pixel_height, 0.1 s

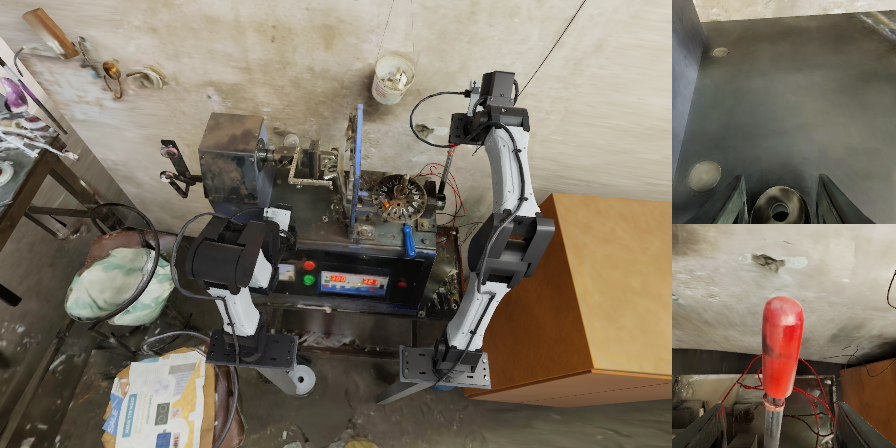R 332 696 646, 5 78 62, 100 0 -8, 54. L -123 910 502, 15 46 87, 98 0 -18, 36. Camera 1266, 2 88 48, 100 -2 0

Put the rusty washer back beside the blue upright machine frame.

R464132570500500500501 L285222359500500500501
